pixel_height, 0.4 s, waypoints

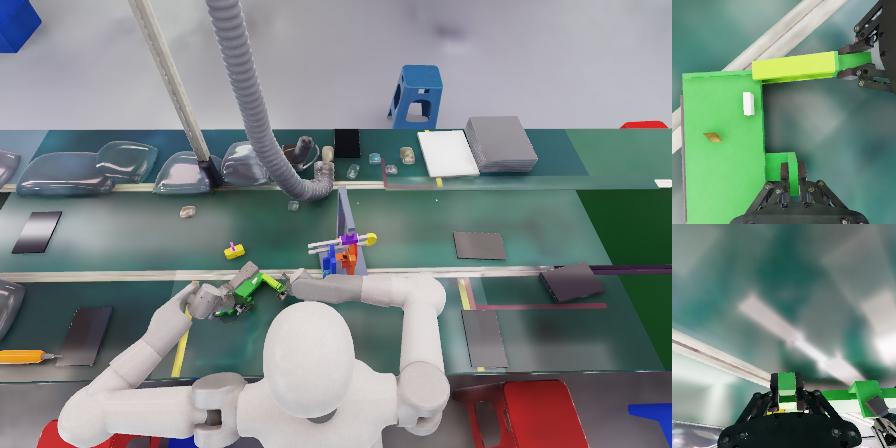R -166 1193 498, -36 89 29, -60 2 -80, 15. L -285 1189 452, 27 90 35, 79 0 -61, 8. Camera 1244, 1 84 55, 100 -2 0

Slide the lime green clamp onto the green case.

R284291037509499512485 L248302056500500500492
